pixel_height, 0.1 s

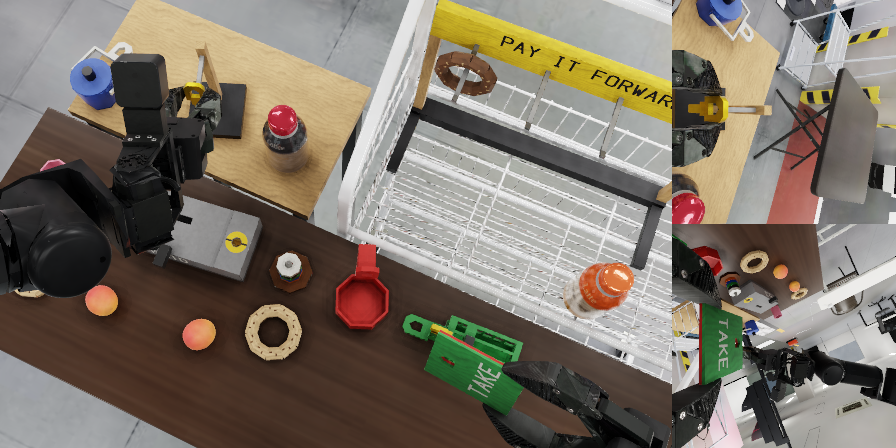R 156 744 59, -86 13 49, 10 -91 41, 72. L -181 844 432, 4 61 79, 100 0 -5, 25. Camera 985, 0 96 29, 100 0 0

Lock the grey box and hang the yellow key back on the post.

R492384240500500500486 L197092136500500500487
